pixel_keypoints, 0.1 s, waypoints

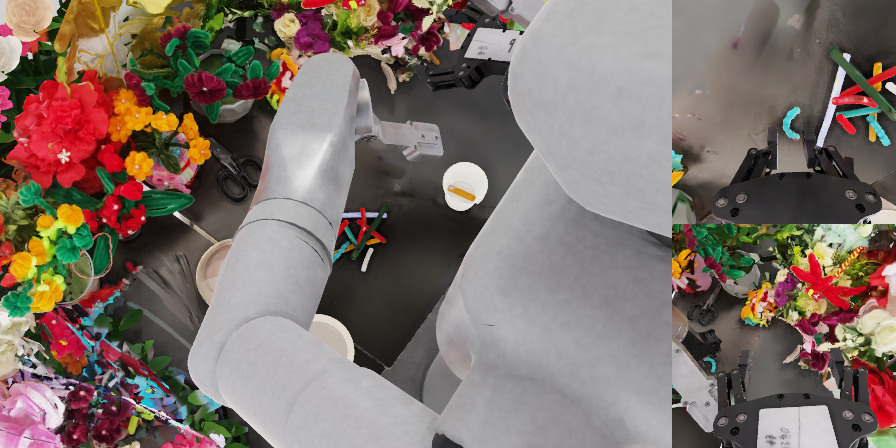R 121 -205 1123, -73 -22 65, 46 -86 23, 70. L -6 -48 1284, 0 28 96, 16 95 -27, 22. Camera 1249, 0 -28 -96

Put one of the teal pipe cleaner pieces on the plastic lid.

L495410515499475515495435514
